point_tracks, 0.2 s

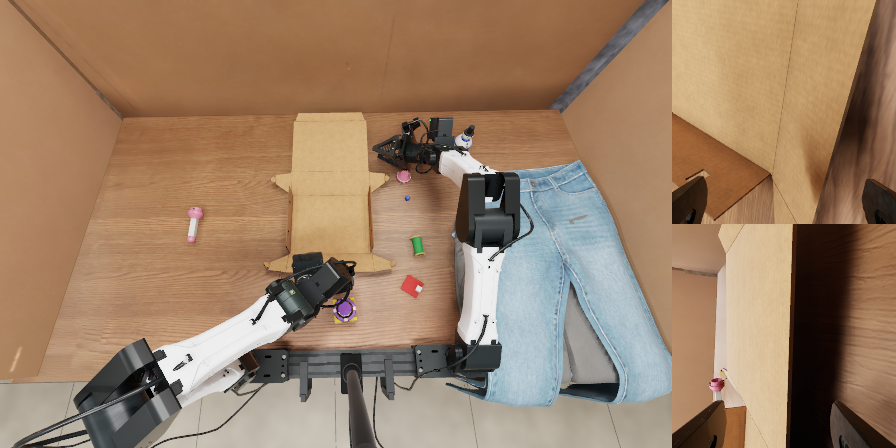R 128 -212 904, -88 -14 45, 40 27 87, 45. L -57 108 756, 0 -23 97, 14 96 23, 71. Camera 826, -1 -36 -93
0: (420.2, 153.6, 0.850)
1: (376.1, 146.6, 0.876)
2: (382.3, 157.1, 0.933)
10: (308.5, 289.4, 0.639)
11: (315.7, 285.0, 0.766)
12: (310.0, 250.6, 0.745)

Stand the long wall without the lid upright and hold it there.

0: (418.5, 154.8, 0.856)
1: (374.5, 147.8, 0.878)
2: (380.3, 158.6, 0.936)
10: (306.1, 294.0, 0.638)
11: (311.3, 286.1, 0.766)
12: (309.6, 251.9, 0.740)
